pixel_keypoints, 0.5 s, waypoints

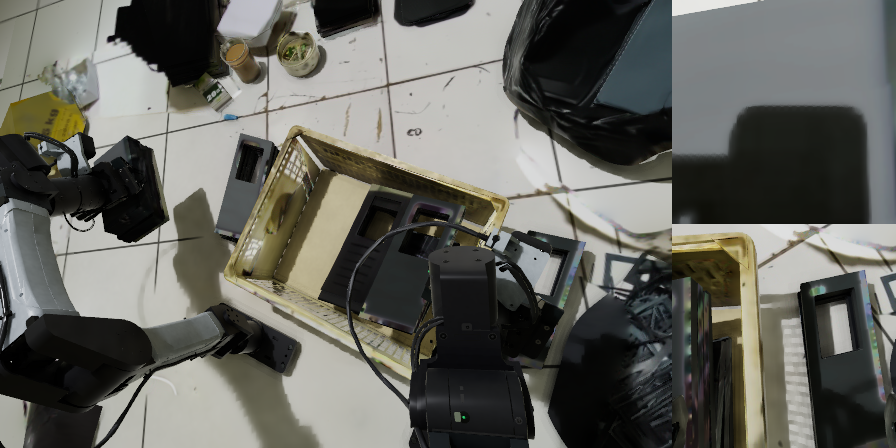R 207 78 499, 49 -26 83, 84 41 -37, 97. L -406 -71 730, 11 -20 97, 88 -44 -19, 80. Camera 756, -29 -23 -93

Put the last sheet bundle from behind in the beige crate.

R708679537660587538755640538 L251461401319436416291448411
